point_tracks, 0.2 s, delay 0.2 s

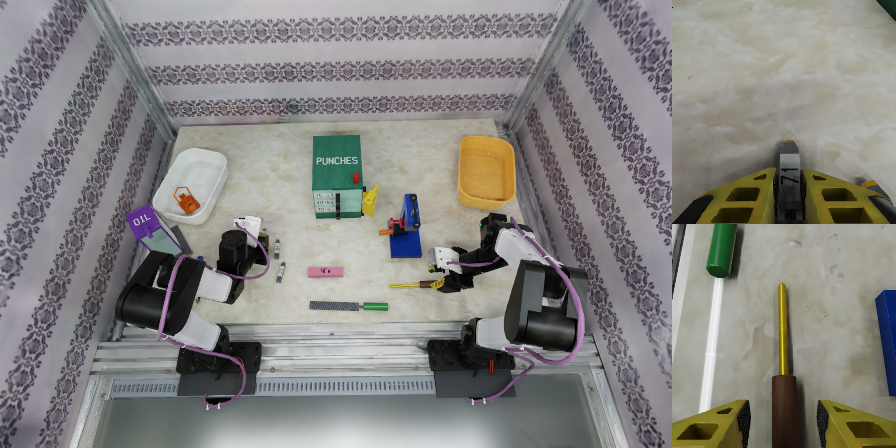R 250 135 944, -65 38 66, -2 -87 49, 35. L -216 34 1046, 17 -47 87, 98 17 -10, 12. Camera 957, -2 -49 -87
0: (476.7, 262.4, 0.865)
1: (435.9, 287.4, 0.931)
2: (432.7, 267.2, 0.957)
10: (243.0, 259.6, 0.943)
11: (264.9, 237.0, 1.045)
12: (254.0, 235.0, 1.048)

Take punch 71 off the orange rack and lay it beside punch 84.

0: (476.8, 262.5, 0.865)
1: (435.9, 287.6, 0.931)
2: (432.7, 267.0, 0.957)
10: (243.6, 263.8, 0.951)
11: (265.3, 243.3, 1.056)
12: (255.4, 241.5, 1.060)
